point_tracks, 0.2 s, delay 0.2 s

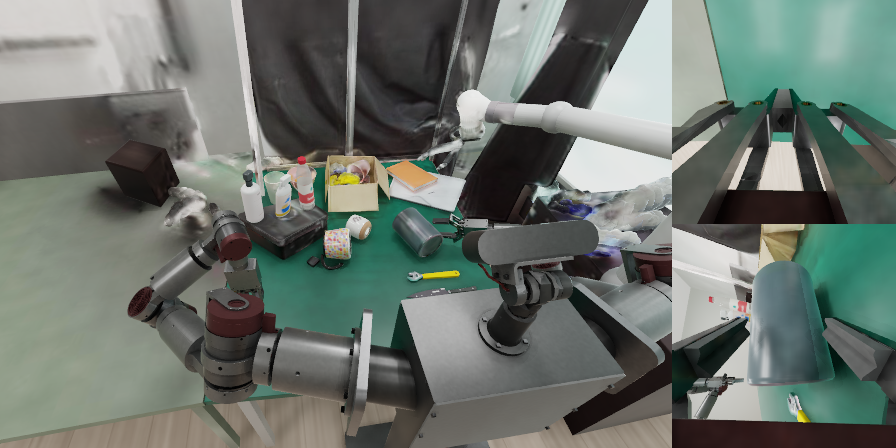R 400 17 1304, -87 -3 49, 38 59 71, 81. L -248 256 977, 2 74 67, 99 -9 7, 0. Camera 1004, -1 -72 -69
0: (465.4, 229.2, 1.246)
1: (432.0, 220.6, 1.268)
2: (435.9, 235.1, 1.340)
10: (246.7, 283.5, 0.896)
11: (258.2, 307.2, 0.977)
12: (251.6, 308.0, 0.976)

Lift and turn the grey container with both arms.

0: (464.2, 230.1, 1.244)
1: (430.8, 221.4, 1.264)
2: (434.5, 235.9, 1.338)
10: (246.6, 283.5, 0.896)
11: (258.2, 307.2, 0.977)
12: (251.6, 308.0, 0.976)
